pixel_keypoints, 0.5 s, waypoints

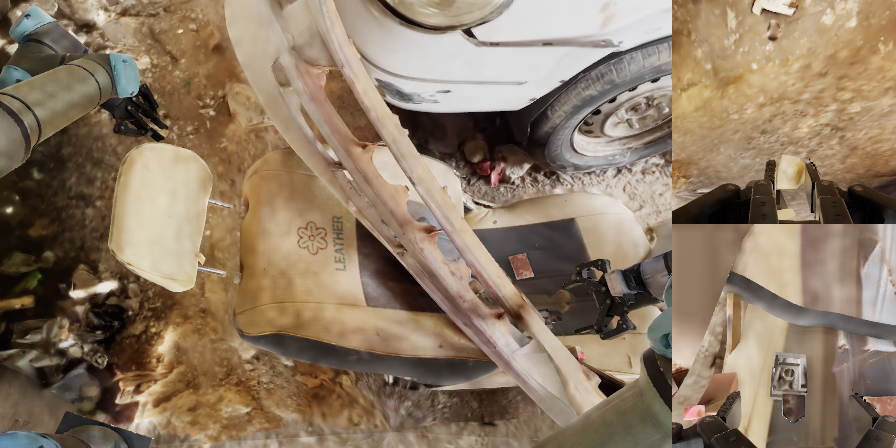R 480 174 972, -48 43 77, -13 -90 42, 87. L -404 -213 1086, 52 48 71, 21 -87 44, 26. Camera 1259, 0 -44 -90

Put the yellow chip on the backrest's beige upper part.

R789599500743667499725587501 L261219316318283326314294335
